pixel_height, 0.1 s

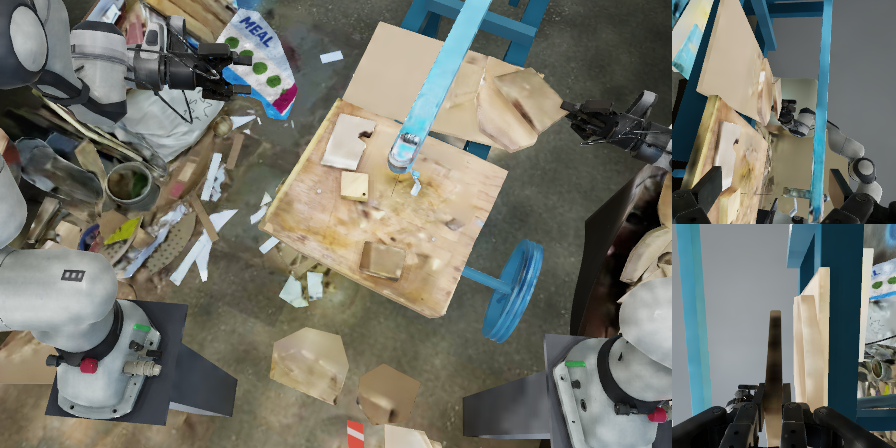R 545 1045 724, -89 3 46, 3 100 -1, 16. L -170 901 704, 99 16 5, 16 -99 4, 88. Camera 1057, 0 92 38, 100 -1 0

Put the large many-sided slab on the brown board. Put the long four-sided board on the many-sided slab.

R561112010501493503484 L249075158503499501499
